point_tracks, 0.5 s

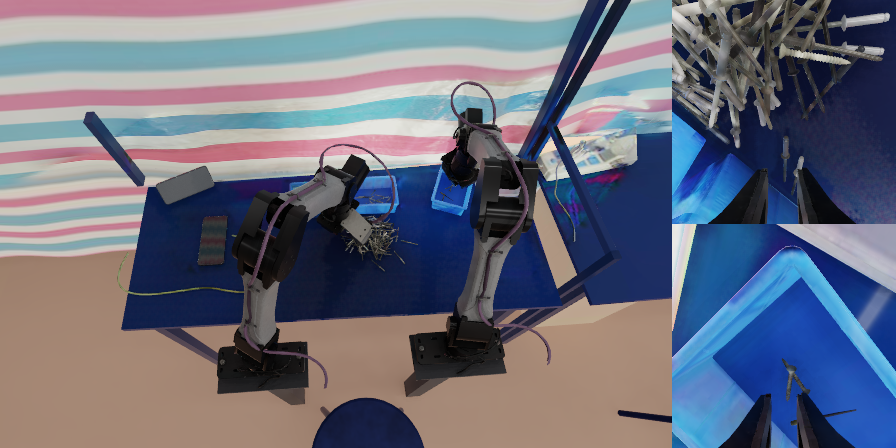R 334 -126 1116, 6 29 95, 49 82 -28, 13. L 4 -3 1062, -2 33 94, -57 77 -28, 14. Camera 973, -2 -48 -88
0: (464.8, 160.8, 1.001)
1: (450.7, 175.2, 1.120)
2: (457.3, 184.3, 1.111)
10: (338.6, 206.4, 0.949)
11: (333.7, 227.7, 1.058)
12: (340.9, 217.9, 1.067)

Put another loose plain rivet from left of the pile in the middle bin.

0: (467.4, 154.7, 0.977)
1: (452.6, 170.3, 1.096)
2: (459.4, 179.5, 1.087)
10: (338.9, 206.4, 0.949)
11: (333.8, 227.6, 1.058)
12: (341.2, 217.6, 1.068)
